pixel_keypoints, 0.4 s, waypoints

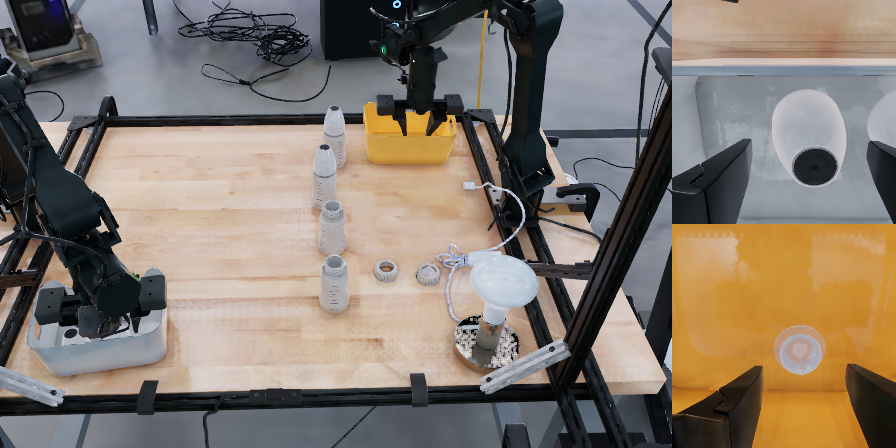R 175 -193 1338, 0 75 66, 100 -3 4, 41. L -344 163 951, -2 73 68, -98 12 -15, 55. Camera 813, 1 -74 -68

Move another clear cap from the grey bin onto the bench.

R584313516566385514590384515 L264590513260670512304661511
